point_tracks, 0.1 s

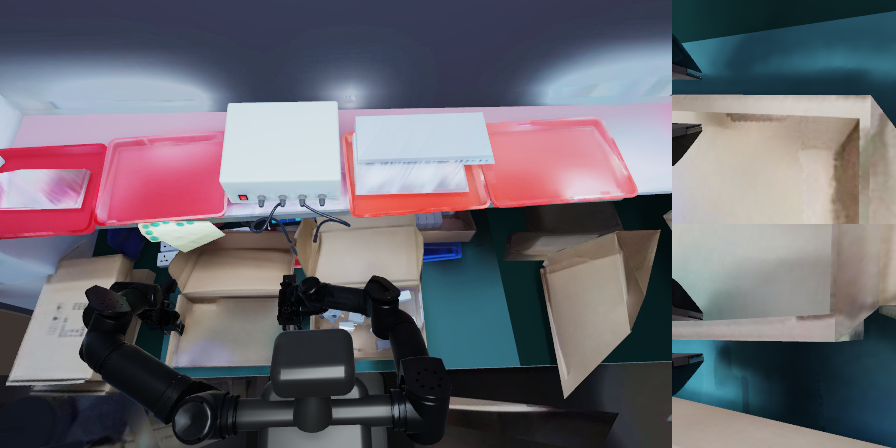R -156 379 1319, 2 71 70, 100 -4 2, 26. L -579 387 1315, 0 61 79, 100 0 -1, 33. Camera 1411, 0 -40 -92
0: (289.3, 311.0, 1.234)
1: (286.5, 329.3, 1.318)
2: (299.2, 328.7, 1.319)
10: (162.5, 318.2, 1.219)
11: (182.6, 331.6, 1.314)
12: (167.8, 331.5, 1.315)

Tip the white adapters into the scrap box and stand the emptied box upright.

0: (288.6, 306.0, 1.215)
1: (285.5, 324.9, 1.299)
2: (298.5, 324.3, 1.300)
10: (159.4, 316.5, 1.198)
11: (180.3, 329.1, 1.296)
12: (165.2, 329.1, 1.296)
